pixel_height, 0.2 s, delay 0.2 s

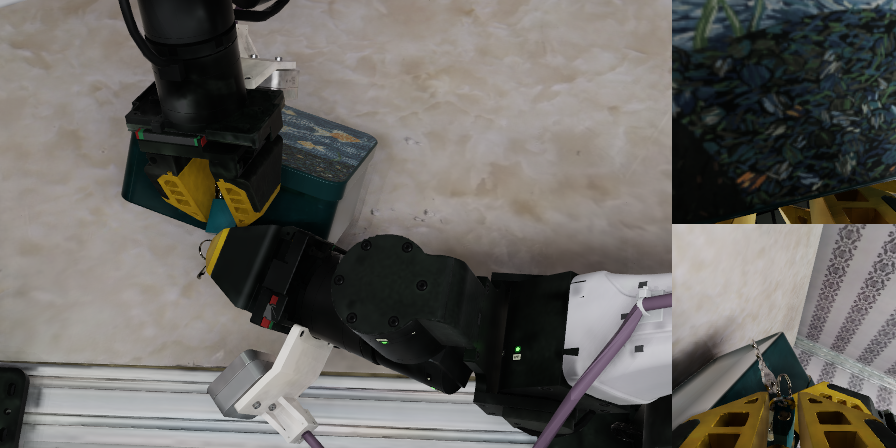R -76 585 210, -81 36 46, -44 -89 -9, 12. L -81 579 242, 8 85 -52, 94 -24 -24, 23. Camera 709, 0 93 37, 100 0 0

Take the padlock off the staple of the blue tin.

R228256123501507474488 L223214129507500501477
